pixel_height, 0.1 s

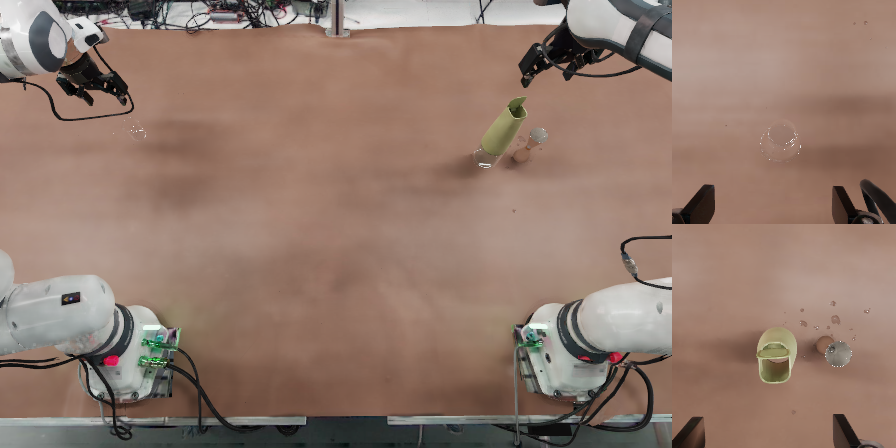R 437 684 570, 1 100 0, 98 0 19, 85. L -603 873 660, 0 100 0, 100 0 1, 81. Camera 1043, 0 94 34, 100 0 0

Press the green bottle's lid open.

done
